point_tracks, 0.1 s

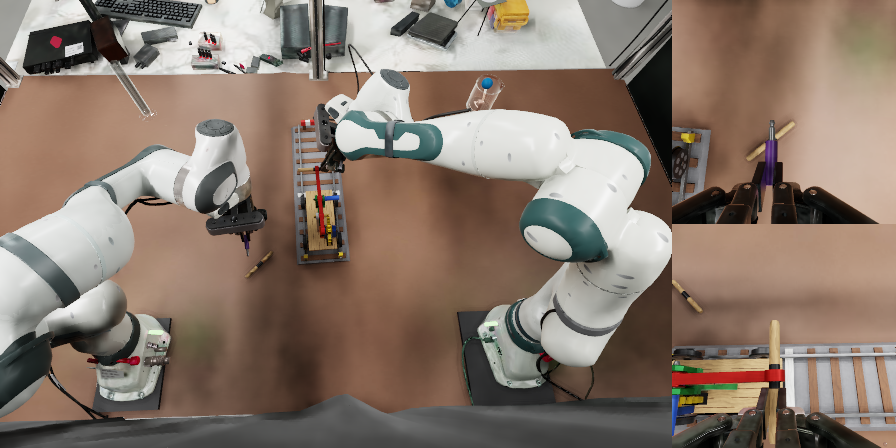R -29 -163 1073, -43 40 81, -8 -91 41, 9. L -236 31 989, -3 61 79, -98 14 -15, 10. Camera 1117, 2 -41 -91
0: (345.0, 141.8, 0.976)
1: (326.1, 170.6, 1.067)
2: (325.4, 161.8, 1.079)
10: (237.5, 206.1, 0.894)
11: (239.5, 236.7, 0.987)
12: (251.2, 235.1, 0.991)

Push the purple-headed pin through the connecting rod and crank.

0: (345.0, 141.9, 0.976)
1: (326.0, 169.2, 1.069)
2: (325.5, 163.2, 1.077)
10: (237.0, 203.7, 0.890)
11: (244.1, 234.4, 0.985)
12: (251.8, 232.1, 0.988)
